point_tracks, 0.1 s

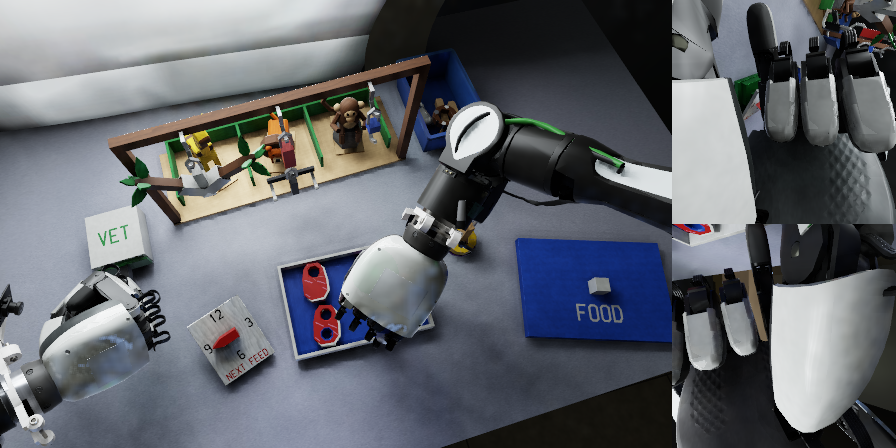R 75 102 605, 15 50 85, 67 -69 28, 42, tips 22 108 81, 26 43 89, 23 74 8, 41 72 -2, 58 70 -13. L -276 81 573, -17 -11 98, 95 -28 13, 28, tips 34 -100 70, 36 -49 77, 15 -76 6, 30 -74 -6, 46 -72 -18. Camera 636, 0 -37 -93
0: (389.0, 264.2, 0.502)
1: (378.7, 322.3, 0.596)
2: (409.9, 286.6, 0.613)
3: (0.022, 0.108, 0.081)
4: (0.026, 0.043, 0.089)
5: (0.023, 0.074, 0.008)
6: (0.041, 0.072, -0.002)
7: (0.058, 0.070, -0.013)
10: (69.5, 322.5, 0.455)
11: (127.5, 285.4, 0.576)
12: (86.8, 297.4, 0.570)
13: (0.034, -0.100, 0.070)
14: (0.036, -0.049, 0.077)
15: (0.015, -0.076, 0.006)
16: (0.030, -0.074, -0.006)
17: (0.046, -0.072, -0.018)

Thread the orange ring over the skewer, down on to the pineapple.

0: (389.1, 265.2, 0.508)
1: (379.1, 322.3, 0.602)
2: (409.4, 288.1, 0.618)
10: (69.4, 322.7, 0.455)
11: (129.6, 284.8, 0.576)
12: (84.5, 298.0, 0.569)
13: (0.034, -0.099, 0.070)
